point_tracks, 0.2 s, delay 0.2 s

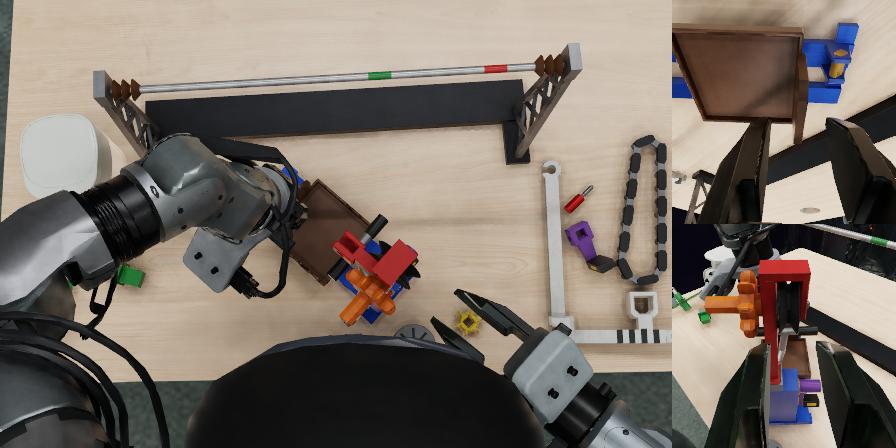R 96 72 609, -72 -59 37, 67 -72 15, 24. L -52 -21 760, 18 -2 98, -76 -64 12, 31. Camera 821, 0 -18 -98
0: (579.6, 415.8, 0.565)
1: (437.4, 334.0, 0.605)
2: (472.7, 293.8, 0.612)
10: (249.8, 201.3, 0.642)
11: (265.3, 186.7, 0.763)
12: (303.1, 219.0, 0.757)

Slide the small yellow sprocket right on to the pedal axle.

0: (579.7, 415.9, 0.565)
1: (437.3, 334.2, 0.605)
2: (473.0, 293.6, 0.612)
10: (254.9, 201.6, 0.665)
11: (270.0, 187.2, 0.786)
12: (307.4, 219.7, 0.779)
